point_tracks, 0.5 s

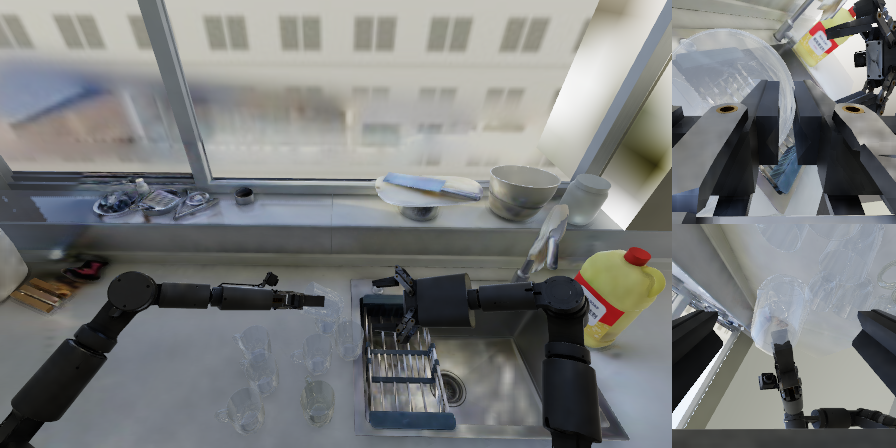R 82 176 693, -81 19 55, -5 92 -39, 78. L -46 169 704, 90 13 41, 43 -13 -89, 8. Base. Camera 805, 0 -78 -63
0: (427.6, 302.2, 0.627)
1: (373.9, 283.1, 0.712)
2: (373.7, 329.0, 0.674)
10: (260.9, 298.5, 0.655)
11: (317.7, 301.1, 0.692)
12: (313.0, 300.1, 0.717)
base: (0.000, 0.000, 0.000)

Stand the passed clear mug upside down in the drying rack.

0: (427.5, 302.2, 0.627)
1: (373.7, 283.1, 0.712)
2: (373.7, 329.0, 0.674)
10: (266.5, 311.8, 0.658)
11: (324.5, 303.2, 0.671)
12: (323.3, 302.3, 0.690)
